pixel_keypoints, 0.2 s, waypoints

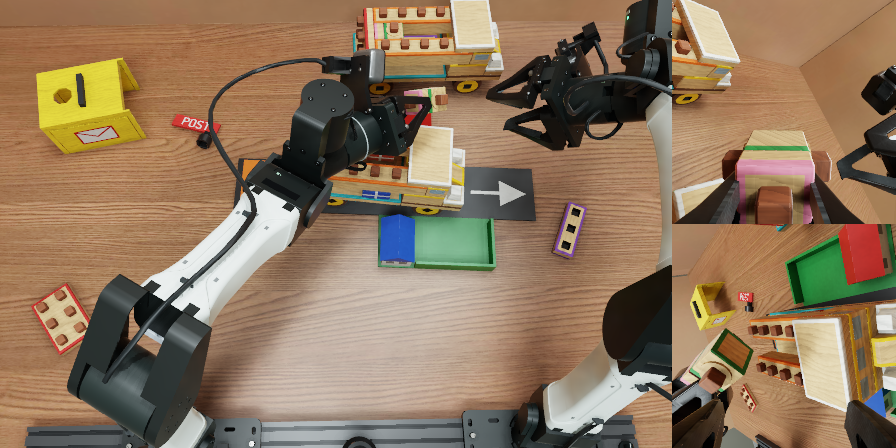R 223 -151 743, -71 -5 70, 59 51 63, 61. L 106 -158 751, 76 -47 45, 57 15 -81, 31. Camera 908, 1 -34 -94

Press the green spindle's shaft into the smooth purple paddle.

R747303514642281505662359500 L512378500589324508570326494
